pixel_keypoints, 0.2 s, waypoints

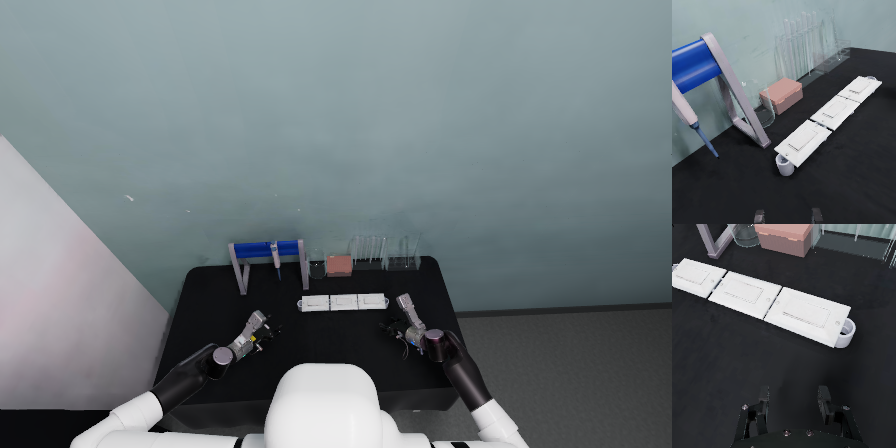R 204 386 1216, -45 0 89, 87 -25 44, 49. L -234 370 1163, 47 -21 86, 76 59 -28, 49. Camera 1265, 0 -67 -75

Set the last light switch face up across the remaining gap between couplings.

done
